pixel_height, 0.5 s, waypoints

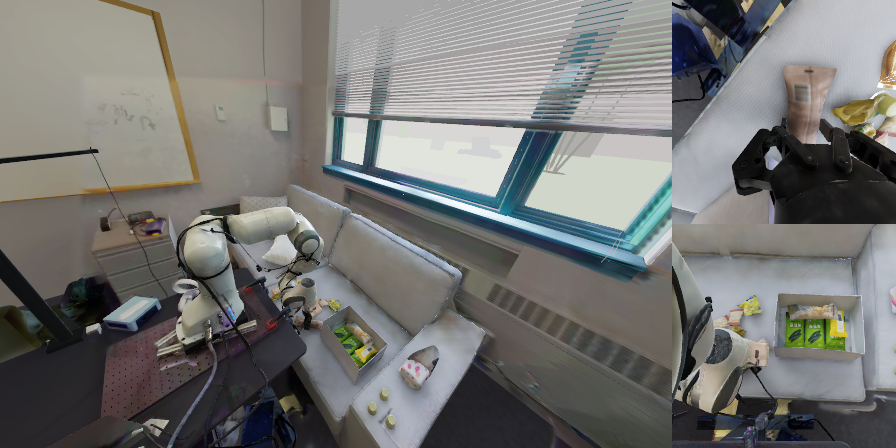R -91 1058 777, 1 100 7, 10 -7 99, 59. Camera 1075, 3 45 89, 100 -6 0

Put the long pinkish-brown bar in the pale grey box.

R309321042500501500466
